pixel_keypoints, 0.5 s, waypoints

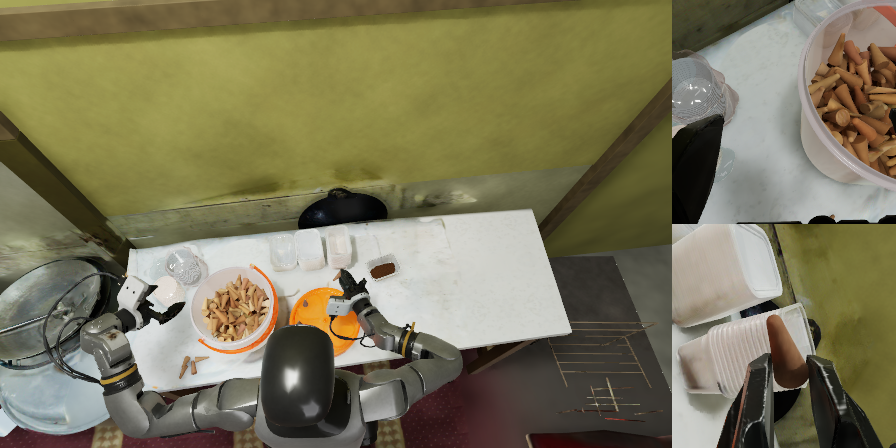R 17 140 1053, -45 -65 62, 23 -75 -62, 17. L -394 169 888, 41 -29 86, 88 38 -29, 82. Camera 1114, 0 -52 -86

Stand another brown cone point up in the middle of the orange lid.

R524626483499580477503570483 L287647500349622500317594500
